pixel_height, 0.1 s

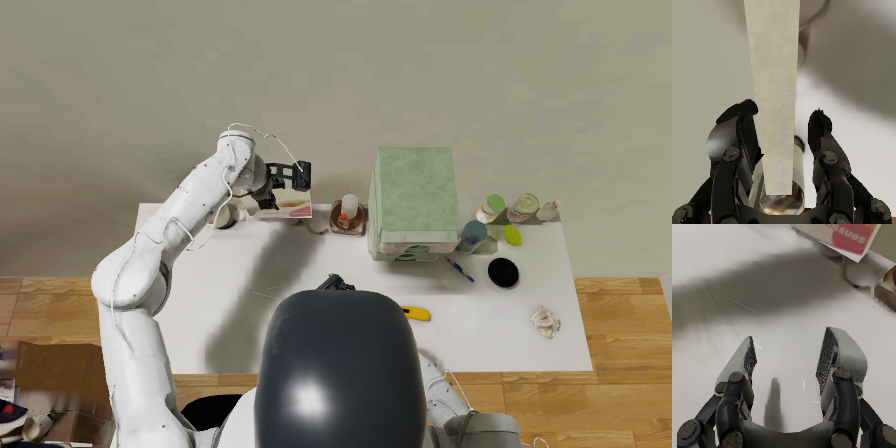R -15 1092 278, -62 42 66, 73 0 68, 58. L -139 1032 496, 22 97 12, 1 12 -99, 43. Camera 1171, 2 92 38, 100 -2 0

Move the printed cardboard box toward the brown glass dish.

R322287079500500500501 L272196174501500501510
